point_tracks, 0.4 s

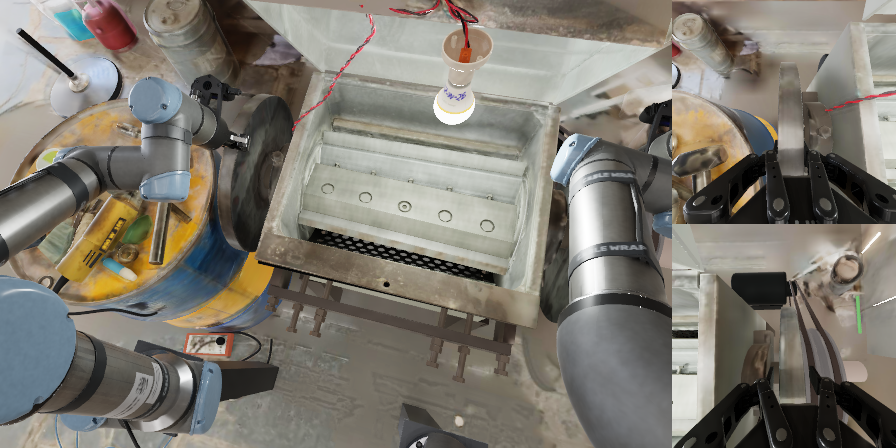R 574 -86 814, 16 15 98, 96 21 -19, 58. L -234 -183 937, 18 4 98, 96 21 -18, 36. Camera 891, -12 -33 -94
0: (655.6, 164.1, 0.697)
1: (598.4, 177.9, 0.822)
2: (640.4, 185.1, 0.807)
10: (210.8, 131.9, 0.820)
11: (246.9, 147.7, 0.932)
12: (224.8, 143.6, 0.943)

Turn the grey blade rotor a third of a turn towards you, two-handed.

0: (655.0, 159.0, 0.701)
1: (597.8, 175.0, 0.825)
2: (639.6, 182.1, 0.811)
10: (209.8, 135.0, 0.819)
11: (239.3, 148.6, 0.935)
12: (231.5, 147.2, 0.939)
